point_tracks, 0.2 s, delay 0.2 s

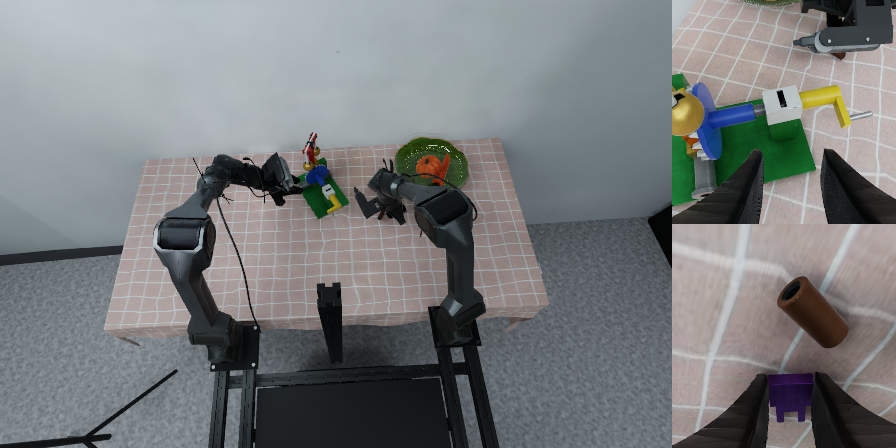R 190 -40 1139, 33 31 89, -38 -82 42, 23. L -112 -107 1015, 75 9 66, 29 85 -45, 29. Camera 1011, -2 -46 -89
0: (388.4, 197.5, 1.031)
1: (398.8, 217.0, 1.130)
2: (392.7, 206.1, 1.148)
10: (258.9, 178.7, 0.936)
11: (298.6, 193.0, 1.004)
12: (294.5, 179.2, 1.026)

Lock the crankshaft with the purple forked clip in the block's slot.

0: (387.9, 191.4, 0.999)
1: (397.0, 209.1, 1.102)
2: (394.1, 203.9, 1.110)
10: (258.9, 178.6, 0.936)
11: (298.6, 193.1, 1.004)
12: (294.4, 179.1, 1.026)
